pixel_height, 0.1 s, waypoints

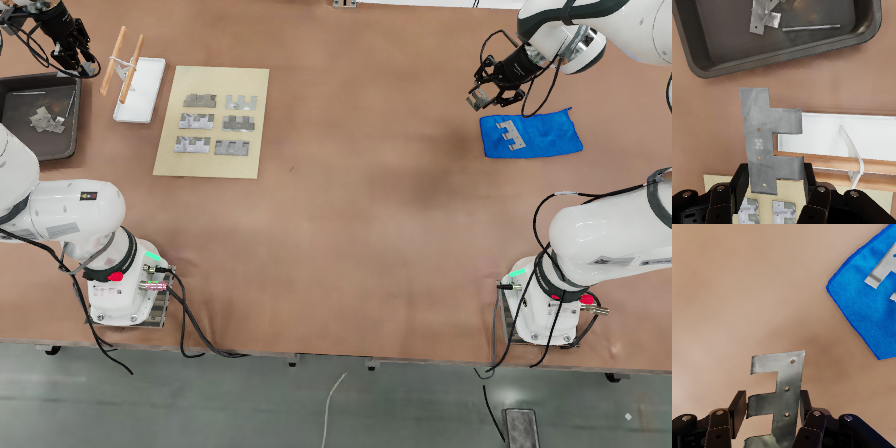R 401 901 731, -44 90 1, 71 35 -61, 51. L -638 867 789, 6 99 -12, 4 12 99, 51. Camera 1067, 2 93 37, 100 -2 0

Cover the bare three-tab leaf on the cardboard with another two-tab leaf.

R467093171490517512481 L105060216496498497481
